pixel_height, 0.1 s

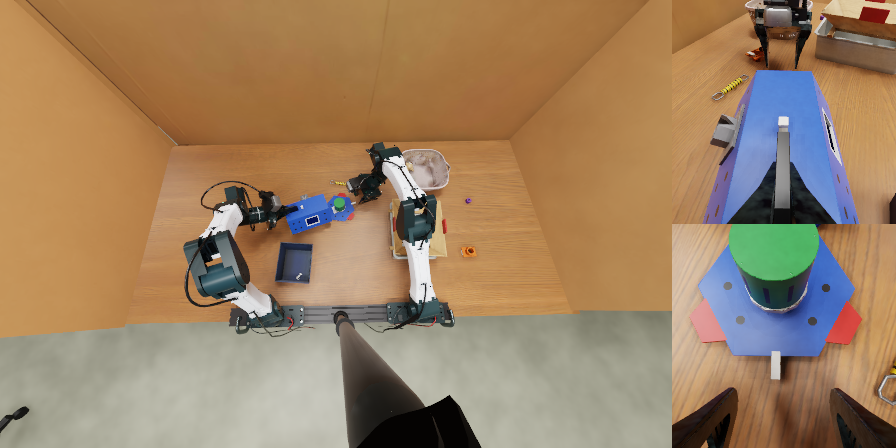R 93 851 436, -47 87 -17, -35 -1 94, 58. L -167 765 337, 88 36 32, 34 -2 -94, 6. Camera 896, 0 94 35, 100 0 0

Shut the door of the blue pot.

R359198040500501496499 L290210131500500500494
